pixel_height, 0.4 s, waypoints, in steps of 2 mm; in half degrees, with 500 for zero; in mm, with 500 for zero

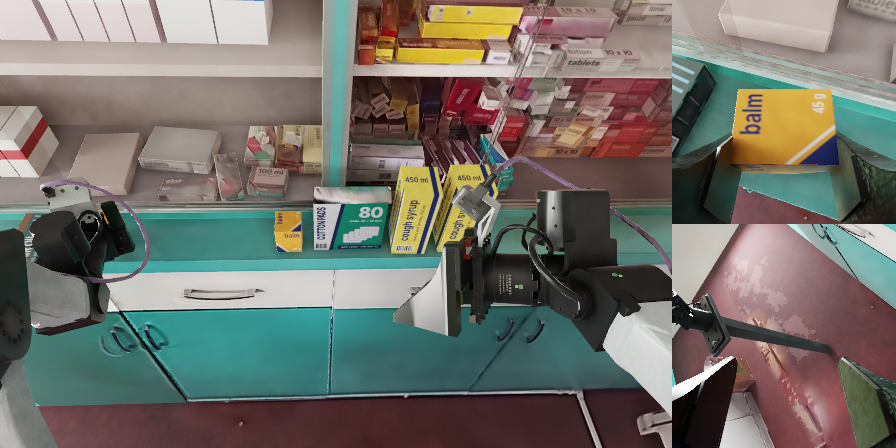R 115 485 268, -87 39 28, 48 59 65, 83. L -420 646 497, -31 26 91, 95 0 32, 64. Camera 1591, 2 78 63, 100 -3 0

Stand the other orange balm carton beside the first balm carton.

R377302551469459514501 L147235503521551515495
